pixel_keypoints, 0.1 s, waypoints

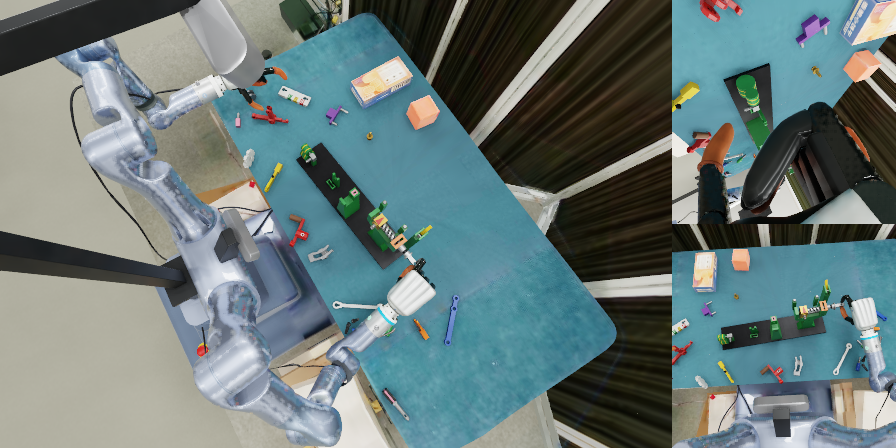R 212 108 892, 1 -76 65, 51 -56 -66, 16, tips -34 96 111, -57 111 138, -43 77 79, -57 76 66, -73 78 56. L -186 -379 967, 71 46 54, 67 -66 -33, 101, tips 20 67 139, 30 160 140, 30 83 80, 44 81 69, 59 84 56. Camera 1051, 0 -24 -97

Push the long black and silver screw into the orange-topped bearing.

R586621501576562495580557508t500500501 L400261500450279499423331502i500500500
